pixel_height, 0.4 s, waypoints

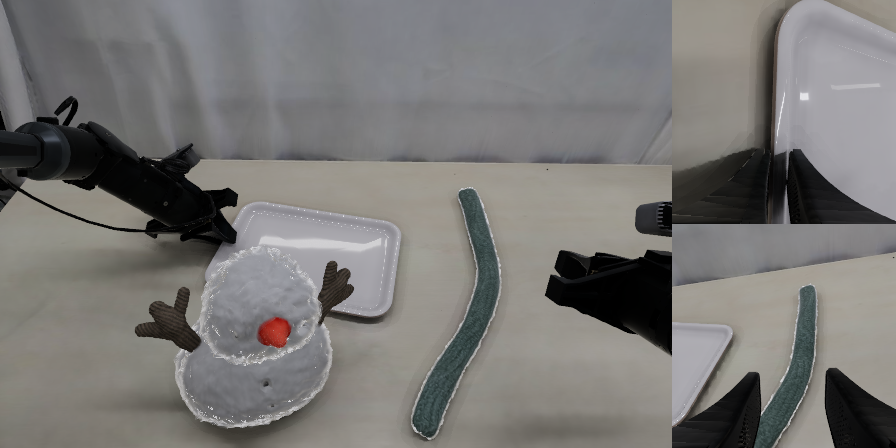R 263 327 320, -14 42 90, 98 16 8, 33. L -154 480 513, 56 79 24, 83 -54 -16, 10. Camera 498, 2 66 75, 100 -3 0

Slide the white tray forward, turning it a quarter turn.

R592265170498504502501 L198233039500439500490
